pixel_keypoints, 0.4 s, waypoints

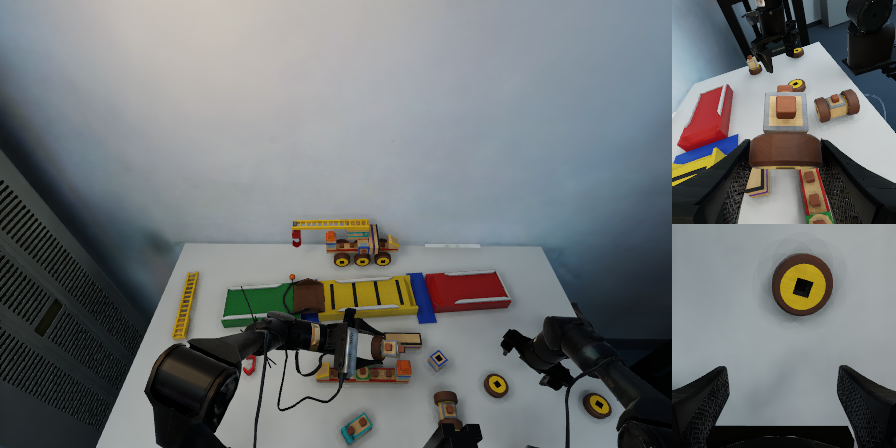R 437 324 788, 10 59 80, -66 -56 50, 82. L 88 268 739, 93 25 26, -11 89 -45, 51. Camera 872, -1 -70 -72

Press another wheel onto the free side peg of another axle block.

R709690497707757473668694495 L489671501539696513540673489
